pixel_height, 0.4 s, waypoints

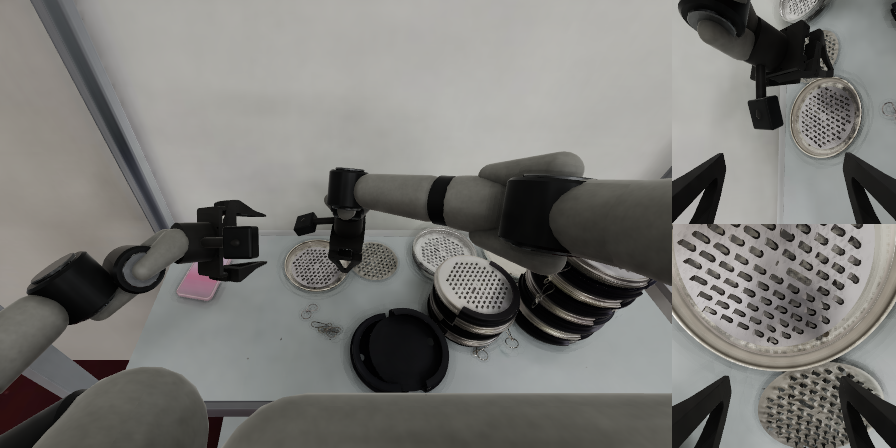R 37 573 470, 1 100 0, 13 0 99, 68. L -120 414 374, 67 51 53, 4 70 -72, 75. Base. Camera 618, 2 71 71, 100 -2 0

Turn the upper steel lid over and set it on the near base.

R365254055503531500484 L266239204515514512490 B500500500
